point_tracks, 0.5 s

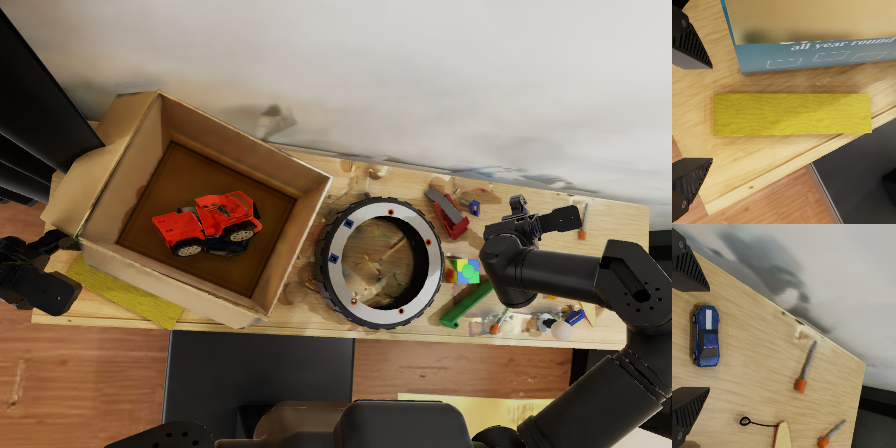R 463 -3 1148, 46 -13 88, 27 96 0, 88. L -474 76 819, -8 7 99, -51 86 -10, 82. Camera 1019, 28 -7 -96
0: (521.3, 229.8, 1.042)
1: (521.0, 201.5, 1.148)
2: (533.1, 244.4, 1.147)
10: (21.9, 269.4, 0.700)
11: (45.6, 293.6, 0.814)
12: (79.0, 242.5, 0.825)

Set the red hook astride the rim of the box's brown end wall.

0: (520.9, 231.8, 1.001)
1: (520.5, 201.9, 1.106)
2: (533.1, 246.4, 1.106)
10: (22.0, 269.5, 0.700)
11: (45.7, 293.6, 0.814)
12: (79.0, 242.6, 0.825)
